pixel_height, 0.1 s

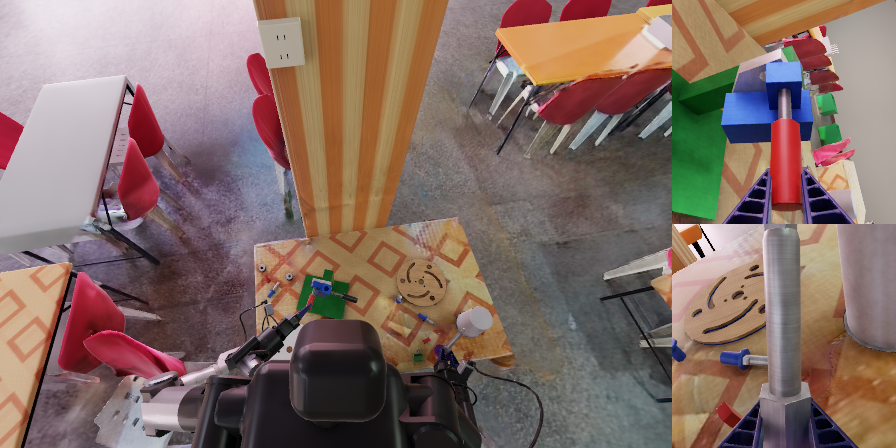R 391 1230 135, 13 38 92, 92 31 -25, 27. L -125 1147 277, 64 18 75, 37 -93 -9, 20. Camera 1314, -2 88 48, 100 2 0

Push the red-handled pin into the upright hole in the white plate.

R446349084500500500473 L309304167500500500480
